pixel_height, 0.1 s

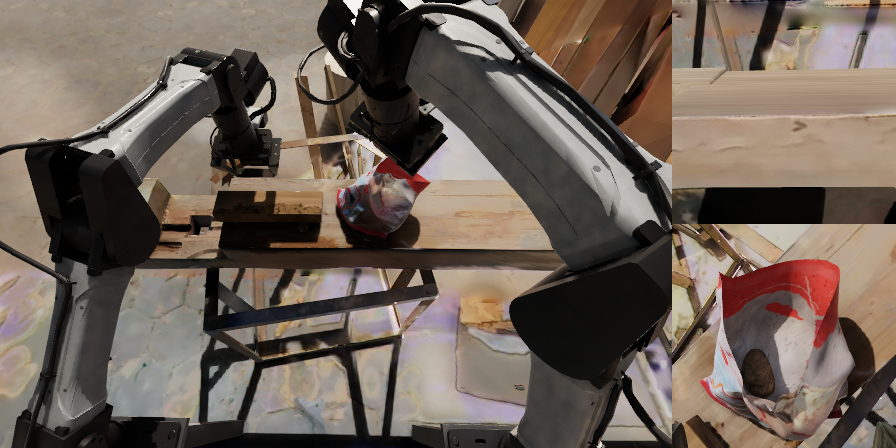R 90 359 343, 22 90 37, 71 11 -70, 69. L -178 526 443, 1 99 11, 100 -1 -3, 84. Camera 585, -1 86 50, 100 1 0

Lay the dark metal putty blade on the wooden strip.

R398147226500500500499 L252158089505500498493
